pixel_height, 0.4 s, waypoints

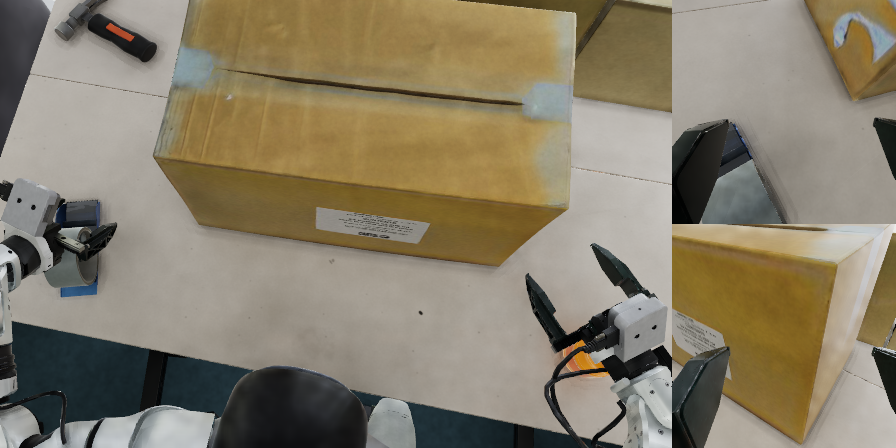R 261 672 149, -43 14 89, 90 0 43, 82. L -339 776 244, 36 66 66, 90 -7 -42, 82. Camera 919, 0 96 29, 100 0 0

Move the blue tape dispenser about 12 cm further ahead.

R566268248500500500500 L047253113477444510500
